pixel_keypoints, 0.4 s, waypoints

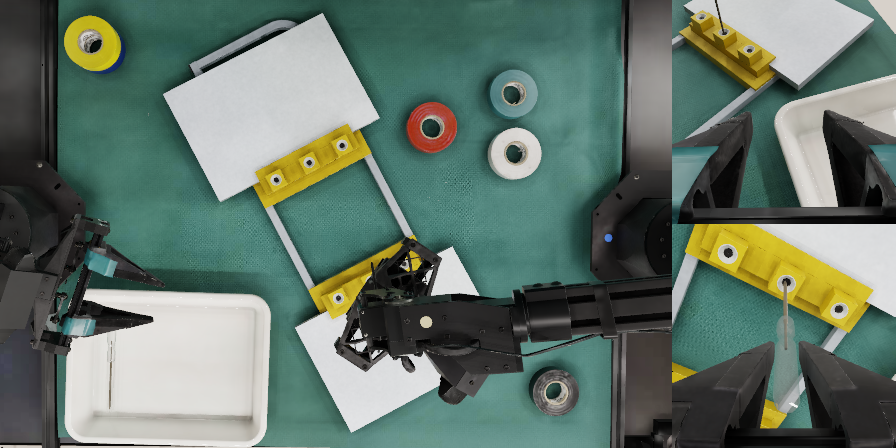R 55 86 724, -1 -2 100, -56 83 1, 10. L -223 91 686, 87 29 39, -32 95 2, 39. Camera 884, 2 2 -100

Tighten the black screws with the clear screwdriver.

R552625502549601502534601501 L207576499306652499323576500
